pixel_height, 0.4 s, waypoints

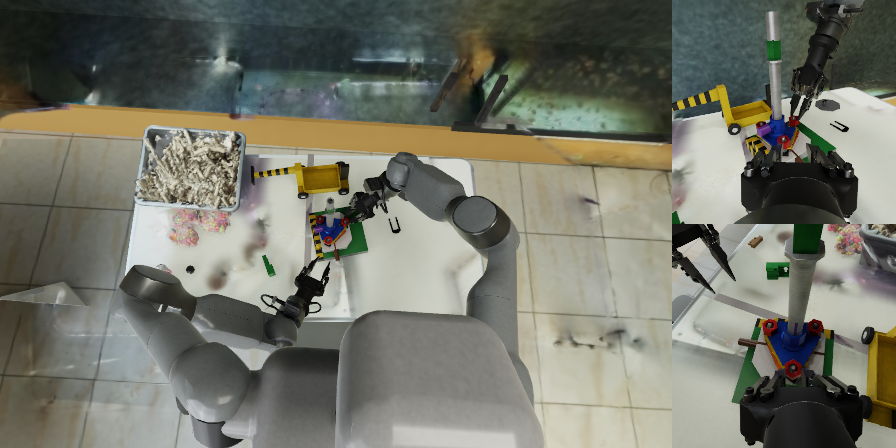R 57 1292 442, -47 86 -19, -39 0 92, 25. L -21 1244 292, 38 43 82, 91 0 -42, 37. Camera 1388, 1 95 31, 100 -1 0

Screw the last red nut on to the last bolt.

R347219096501497500513 L323261145500500500501
